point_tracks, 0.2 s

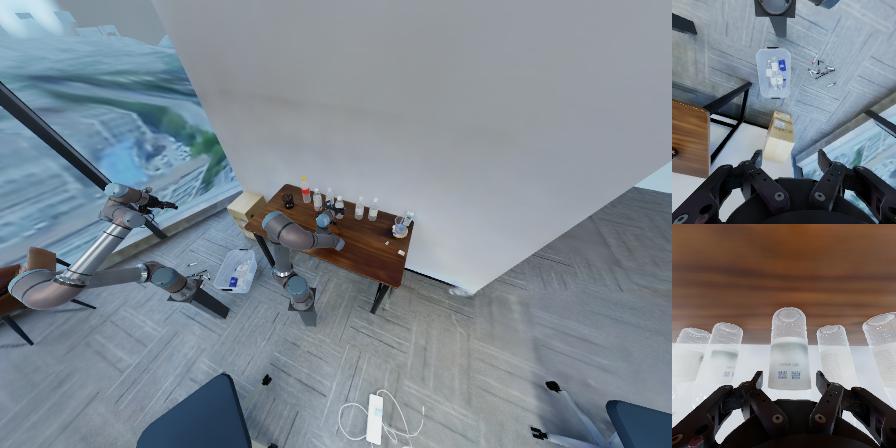R 25 -136 1443, 37 -39 84, -92 -30 26, 83. L -1074 -104 1227, 4 20 98, -100 -4 5, 87. Camera 1125, 0 -65 -76
0: (333.4, 211.6, 1.342)
1: (345.6, 208.1, 1.430)
2: (333.2, 204.4, 1.457)
10: (152.3, 202.1, 1.109)
11: (162.8, 207.7, 1.229)
12: (178.5, 208.2, 1.224)

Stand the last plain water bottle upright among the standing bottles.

0: (330.7, 212.6, 1.292)
1: (343.5, 209.0, 1.380)
2: (330.7, 205.1, 1.407)
10: (152.3, 202.1, 1.109)
11: (162.8, 207.7, 1.229)
12: (178.6, 208.2, 1.224)
